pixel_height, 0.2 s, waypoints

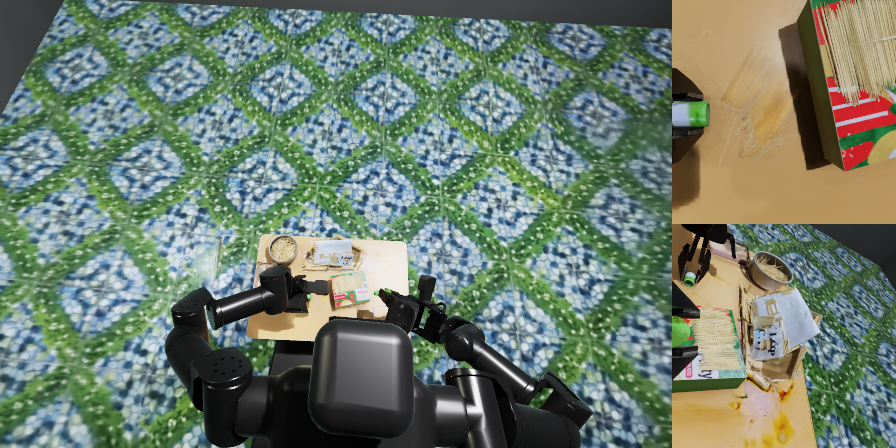R 189 1147 227, -57 60 56, 79 58 18, 18. L -91 1317 246, 26 96 -1, -6 0 -100, 18. Camera 1335, 2 92 39, 100 -2 0

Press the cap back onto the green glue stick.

R379293188488506522482 L306295042499500500482
